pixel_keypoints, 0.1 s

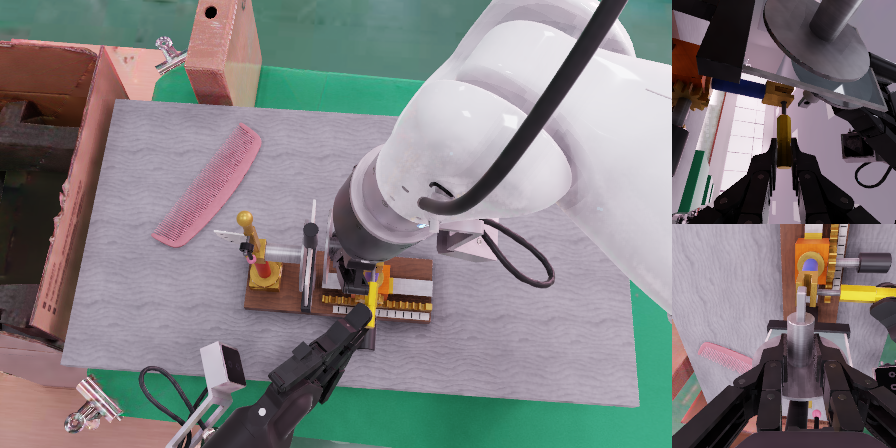R 6 24 697, -16 19 97, -9 97 -20, 20. L 29 100 706, 67 -74 3, -34 -35 -87, 12. Camera 990, 0 -34 -94

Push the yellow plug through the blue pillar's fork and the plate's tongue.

R525508509504525505501553510 L452766500524637507529643493
